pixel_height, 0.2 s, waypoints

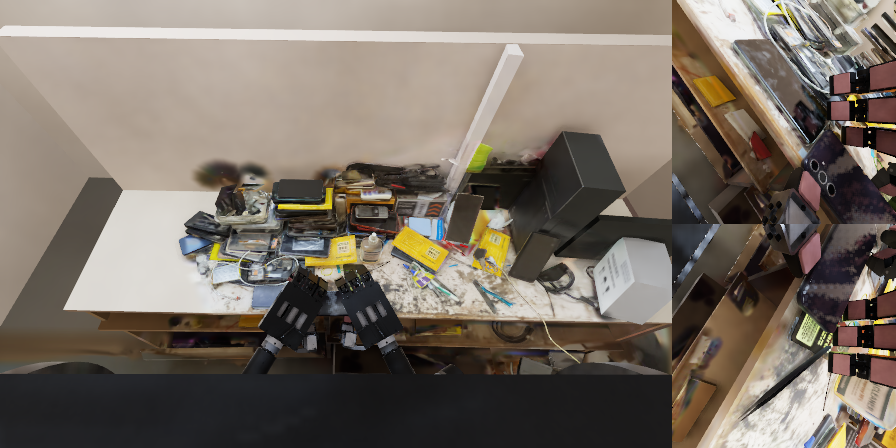R 42 914 317, -87 42 26, 31 6 95, 60, tips -31 89 162, -10 165 190, -22 177 156, -27 192 125. L -80 909 316, 77 60 22, 24 5 -97, 62, tips -28 -96 159, -9 -174 182, -29 -181 147, -28 -199 119. Base. Camera 926, 0 83 55, 100 0 0

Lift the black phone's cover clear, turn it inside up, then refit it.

R349307011500500500499i500500500m500500500 L307306019500500501499t500500501i500500500m500500500r500499501 B500500500
